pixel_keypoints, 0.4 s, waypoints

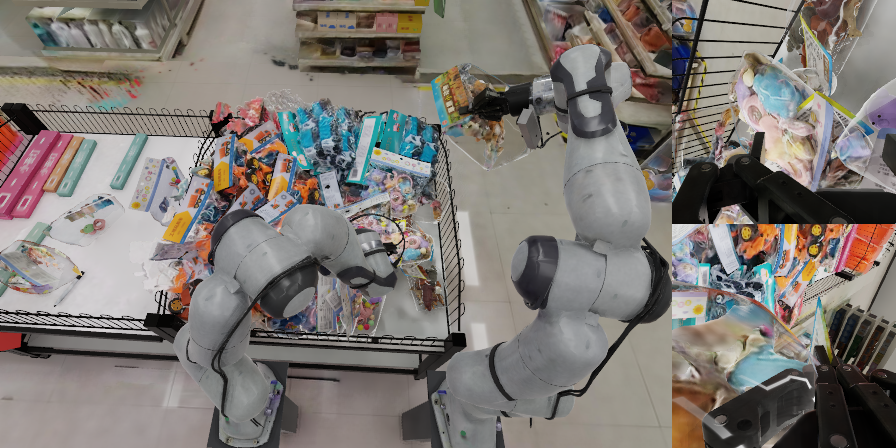R 342 -301 984, -79 1 62, -60 -28 -75, 0. L 171 123 1237, 60 6 80, -59 71 39, 88. Camera 1343, -1 -51 -86

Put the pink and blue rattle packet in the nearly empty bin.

R676318500629334497627330503 L540560547552564534561551554
